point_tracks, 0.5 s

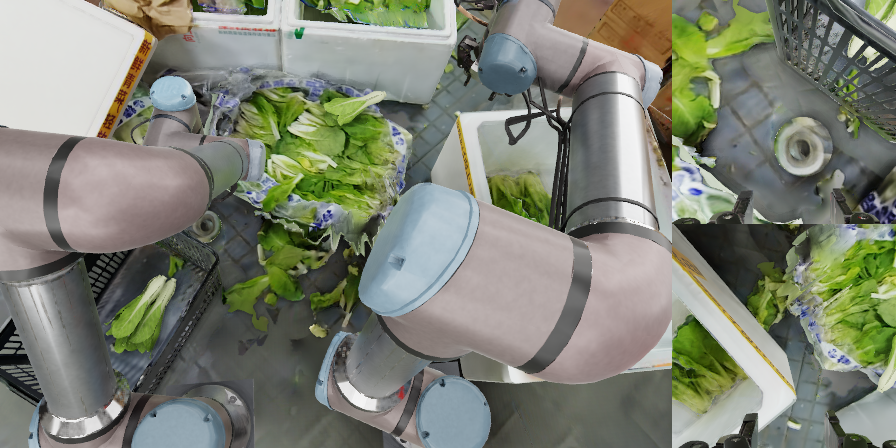R 281 -266 913, 2 23 97, -81 -56 15, 50. L -324 -98 1137, -8 45 89, -99 7 -12, 57. Camera 1272, 5 -31 -95
0: (501.4, 49.5, 0.797)
1: (497.1, 95.7, 0.908)
2: (466.0, 76.8, 0.919)
10: (191.6, 153.9, 1.030)
11: (184.7, 184.1, 1.132)
12: (217.5, 182.0, 1.142)

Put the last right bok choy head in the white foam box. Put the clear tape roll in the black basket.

0: (501.4, 49.8, 0.797)
1: (497.1, 95.8, 0.908)
2: (466.0, 77.0, 0.919)
10: (197.3, 166.9, 1.081)
11: (190.7, 195.1, 1.182)
12: (221.8, 192.6, 1.192)
